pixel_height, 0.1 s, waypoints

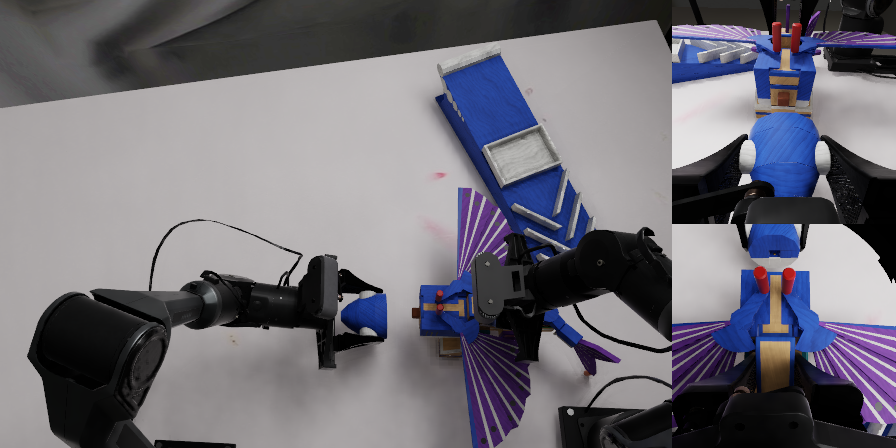R 135 731 198, -43 90 2, 5 0 100, 31. L -23 767 201, 89 45 -1, -1 -1 -100, 66. Camera 843, -9 91 41, 99 10 0

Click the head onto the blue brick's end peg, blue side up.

R488309112501500501469 L383313085500502496459
